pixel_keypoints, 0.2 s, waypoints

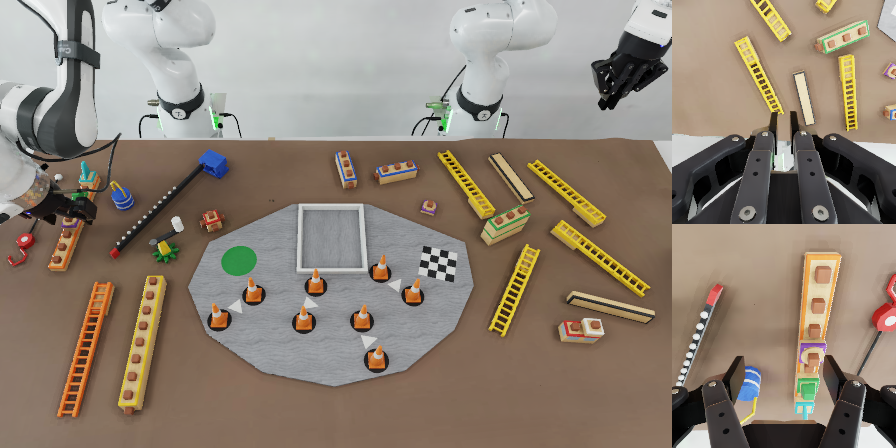R -543 -9 986, -4 32 95, -100 -2 -4, 72. L 510 -229 899, -3 59 81, -100 6 -7, 14. Camera 890, 3 -59 -81

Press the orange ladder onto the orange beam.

R219478451272534440220532441 L805233500762319500777318500
